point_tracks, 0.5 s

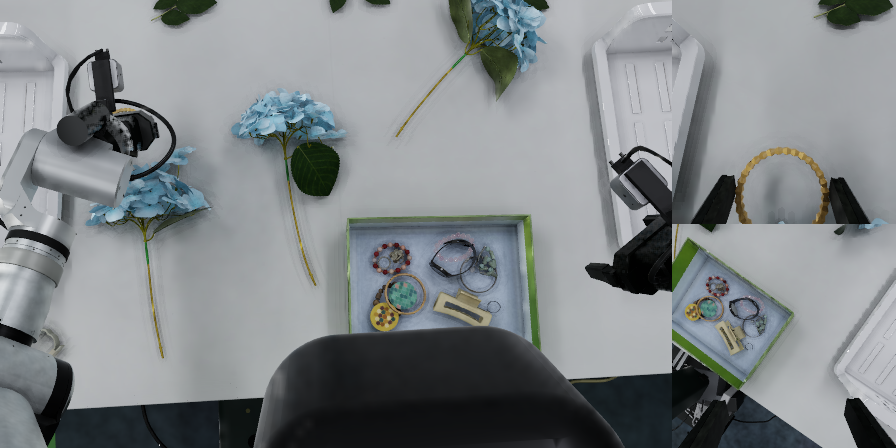R 346 29 798, -25 -3 97, 78 -60 18, 87. L -325 -147 1022, -6 -34 94, 99 -13 2, 69. Camera 1055, 0 -18 -98
0: (706.2, 256.5, 0.681)
1: (595.1, 276.0, 0.788)
2: (658.5, 221.6, 0.807)
10: (101.9, 145.2, 0.909)
11: (152.0, 123.8, 1.023)
12: (93.4, 131.2, 1.021)

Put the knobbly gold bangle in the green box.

0: (706.2, 256.3, 0.681)
1: (594.9, 276.0, 0.788)
2: (658.6, 221.3, 0.807)
10: (101.6, 147.2, 0.836)
11: (159.7, 132.0, 0.949)
12: (107.2, 125.8, 0.949)
